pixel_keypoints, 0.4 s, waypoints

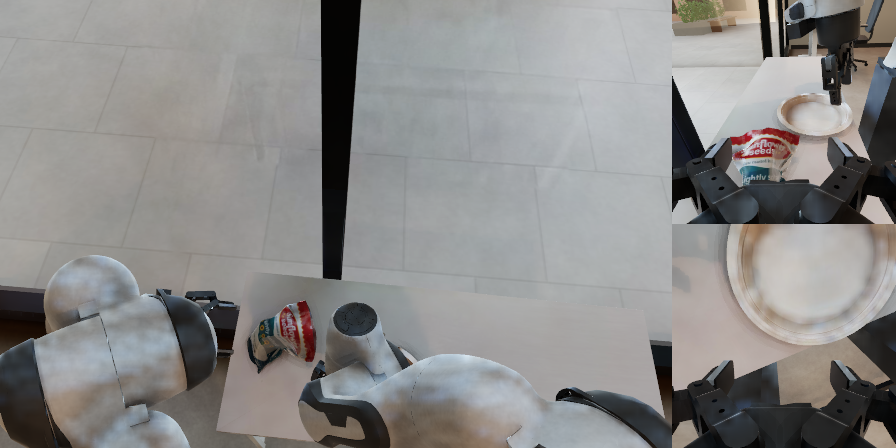R 18 361 1072, -4 65 76, 87 39 -30, 85. L -213 215 1073, 93 14 33, 2 90 -44, 85. Camera 1240, 2 -49 -87

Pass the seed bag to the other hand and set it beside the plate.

R487678511470697517505748501 L327648489386694489390618489
